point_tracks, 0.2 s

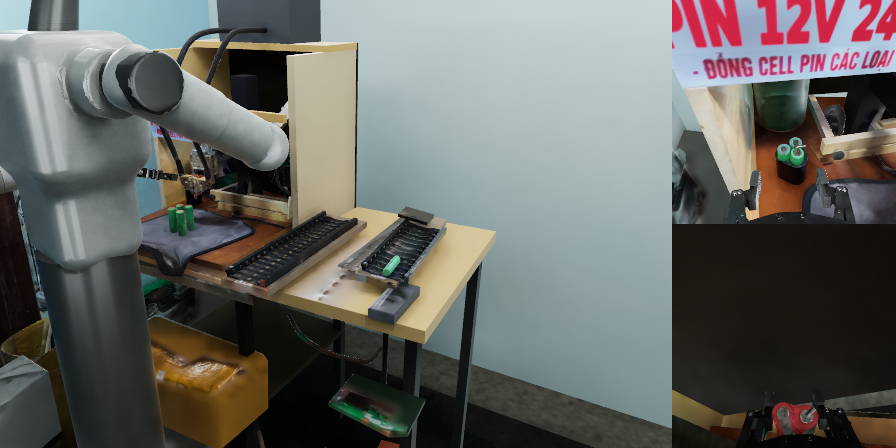R -143 -202 1564, 25 0 97, 79 58 -20, 38. L -459 -132 1465, 55 4 83, 81 21 -55, 56. Camera 515, 0 -93 -36
0: (270.9, 148.1, 1.448)
1: (278.4, 148.1, 1.570)
2: (294.1, 159.2, 1.558)
10: (125.9, 169.4, 1.365)
11: (174.1, 177.2, 1.444)
12: (156.1, 172.7, 1.486)

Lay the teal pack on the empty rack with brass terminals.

0: (270.9, 147.8, 1.439)
1: (284.1, 149.8, 1.557)
2: (289.6, 153.6, 1.553)
10: (125.8, 169.3, 1.365)
11: (174.1, 177.1, 1.444)
12: (156.1, 172.6, 1.486)
